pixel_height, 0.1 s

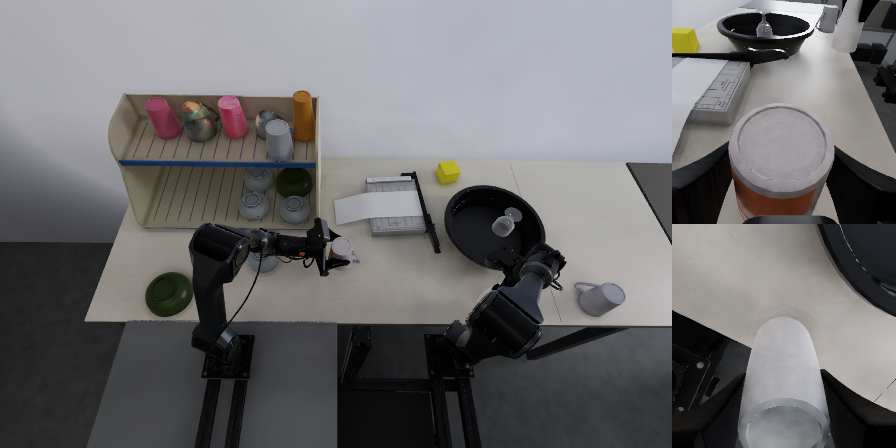R 476 883 318, -1 100 -1, 87 1 50, 59. L 39 908 457, 89 43 13, 13 2 -99, 69. Camera 1017, 2 86 52, 100 -2 0

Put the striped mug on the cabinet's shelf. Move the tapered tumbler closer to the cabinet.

R493288140498498505459 L334241128504480503459
